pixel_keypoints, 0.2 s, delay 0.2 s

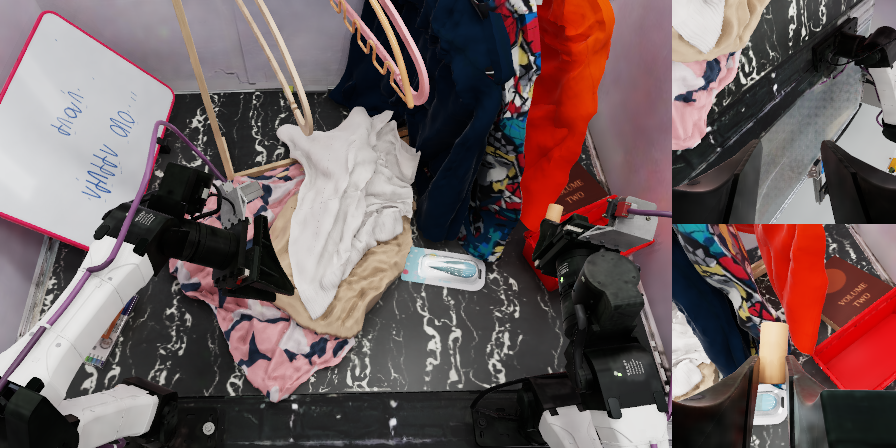R 320 2 806, 14 -77 63, 96 27 11, 21. L -87 95 820, 78 27 57, 63 -29 -72, 46. Camera 957, -1 -51 -86

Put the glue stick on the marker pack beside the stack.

R707611511675499496694501499 L372565499460582489436597496
